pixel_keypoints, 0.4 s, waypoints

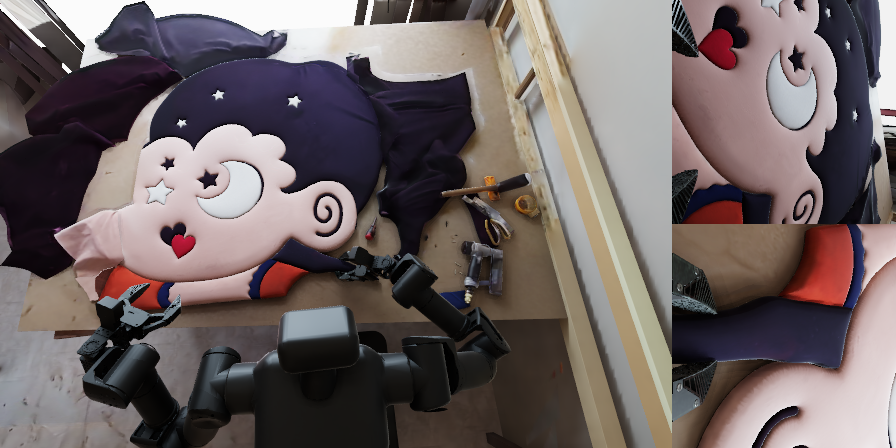R 9 150 1224, -68 6 73, 29 -90 34, 41. L -483 180 988, 27 -52 81, 94 31 -12, 95. Camera 1214, -2 -35 -94

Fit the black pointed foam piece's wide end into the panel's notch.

R526564502501566507502559496
